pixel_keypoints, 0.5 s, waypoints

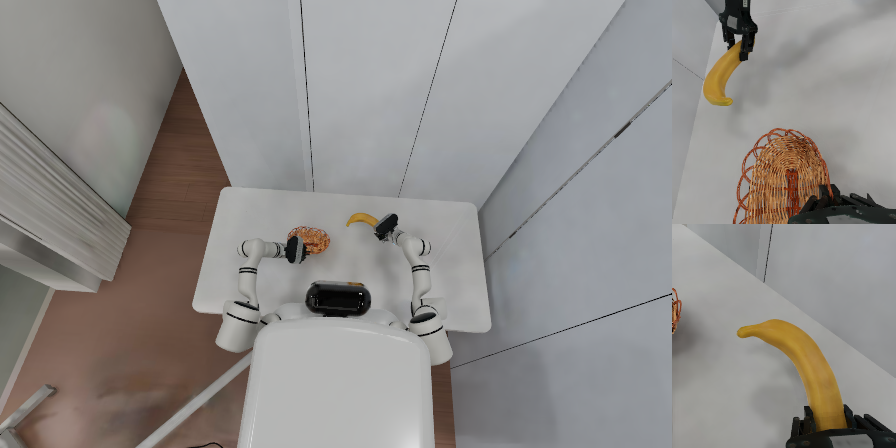R 191 21 1544, -27 -18 95, 76 -65 9, 34. L -121 119 1501, 52 12 85, -12 99 -6, 4. Camera 1468, 2 -46 -89

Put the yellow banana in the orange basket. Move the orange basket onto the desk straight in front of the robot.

R545532480527527475533517478 L466552493485559490485555489
